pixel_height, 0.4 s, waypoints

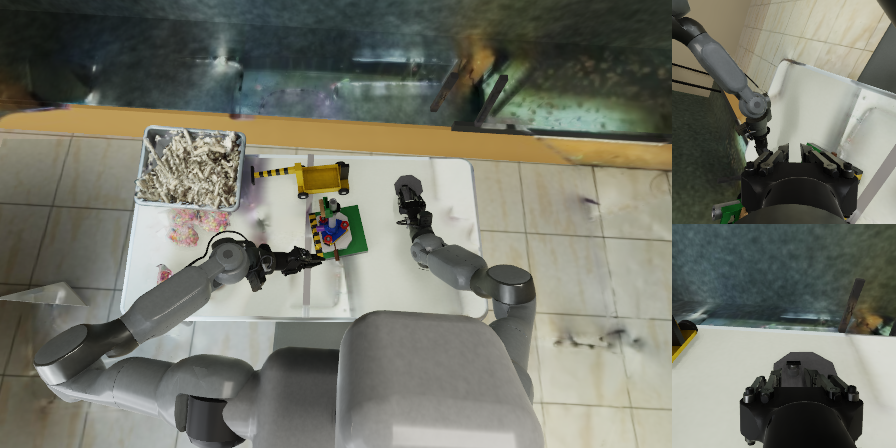R 269 1372 585, -12 50 86, 99 1 13, 35. L -27 1141 268, 77 62 15, -53 75 -39, 19. Camera 1388, 1 95 31, 100 -1 0

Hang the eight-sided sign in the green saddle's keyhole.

R404189011500500500465 L321261248500500500499
